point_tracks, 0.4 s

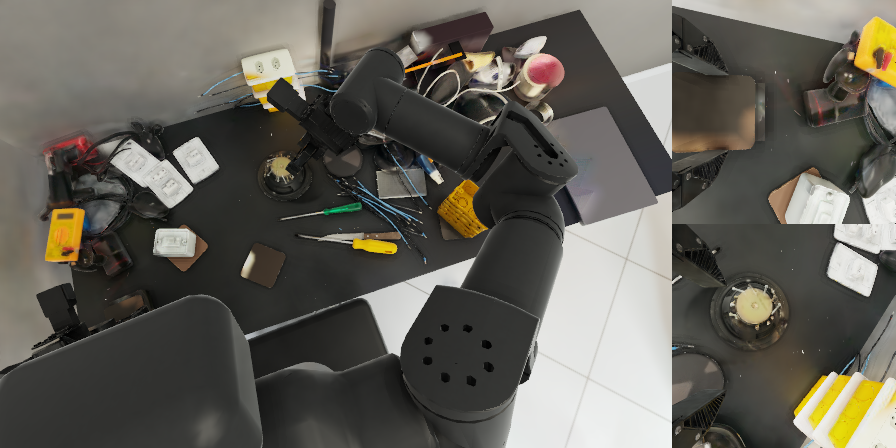R -73 -180 849, -31 2 95, 56 -80 21, 108. L -476 214 804, -14 -7 99, 92 -39 10, 87. Camera 887, 0 -25 -97
0: (319.1, 136.4, 0.735)
1: (290.1, 169.8, 0.835)
2: (320.9, 129.6, 0.862)
10: (99.6, 338.6, 0.685)
11: (150.0, 308.3, 0.809)
12: (104.3, 327.6, 0.798)

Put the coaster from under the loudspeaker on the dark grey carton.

0: (319.1, 136.3, 0.735)
1: (290.1, 169.7, 0.835)
2: (320.9, 129.5, 0.862)
10: (102.6, 331.7, 0.702)
11: (149.1, 304.3, 0.826)
12: (109.0, 321.4, 0.816)
